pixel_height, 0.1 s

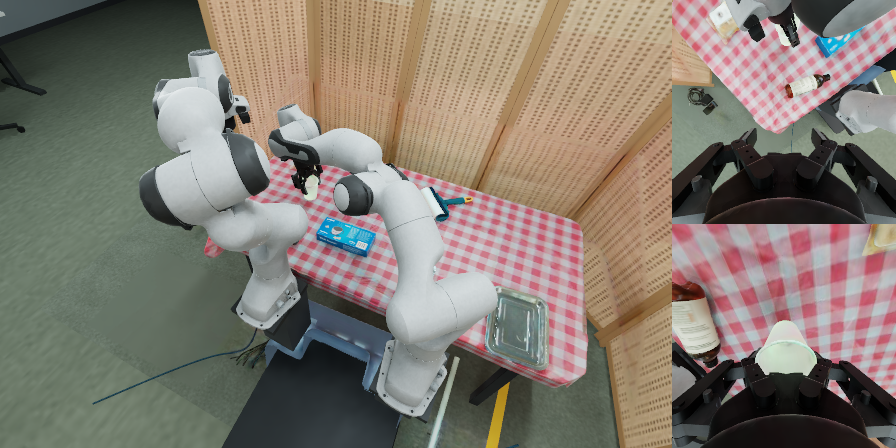R -100 918 988, 21 96 -19, 65 0 76, 66. L -347 691 896, 0 100 -1, 42 -1 -91, 85. Camera 1030, 0 76 65, 100 0 0

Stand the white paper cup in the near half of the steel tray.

R311187111501500500499 L232156339500500500500
